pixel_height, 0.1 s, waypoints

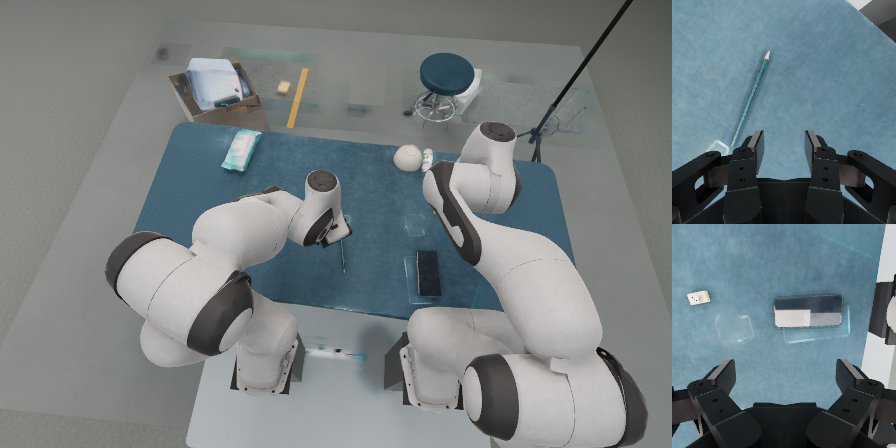R 314 872 486, -2 100 -2, -9 -2 -100, 85. L -24 1025 489, 0 100 3, -88 2 -48, 36. Camera 1168, 1 89 46, 100 -1 0

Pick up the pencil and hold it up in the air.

L339251081497527501501
